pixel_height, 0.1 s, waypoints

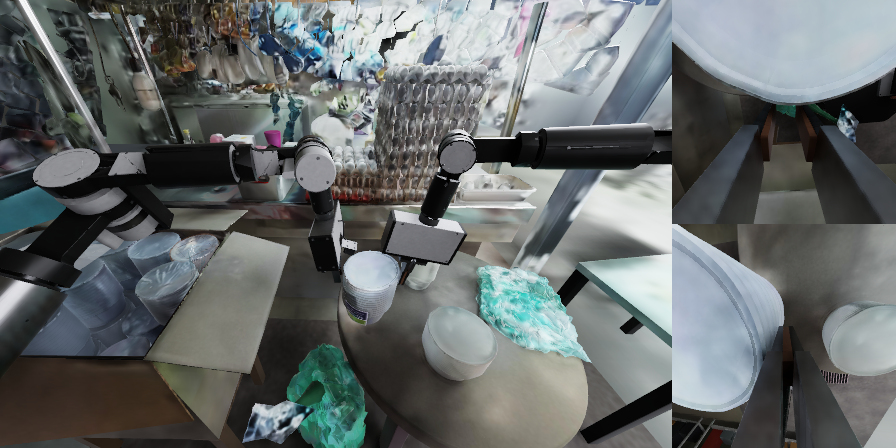R 153 404 375, -15 99 1, 98 15 -10, 0. L 3 403 390, 15 99 -1, -10 0 -100, 17. Base. Camera 450, 0 55 83, 100 0 0

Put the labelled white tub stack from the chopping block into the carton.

R400278050500498500500 L336273050500501500499
